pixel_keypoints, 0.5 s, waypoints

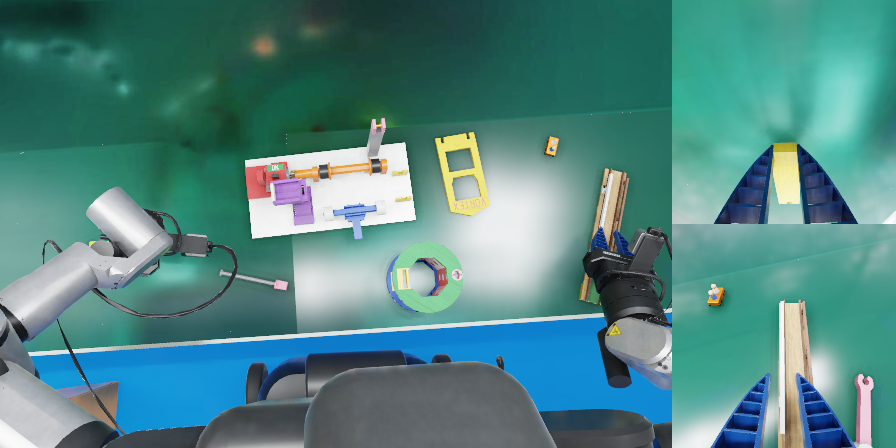R 537 23 1018, 20 -64 74, 97 25 -4, 26. L -376 50 1052, -23 15 96, 0 99 -16, 22. Camera 1071, 0 -15 -99

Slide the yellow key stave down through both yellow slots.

R782583500757512500782523500 L349532384385552397386536394
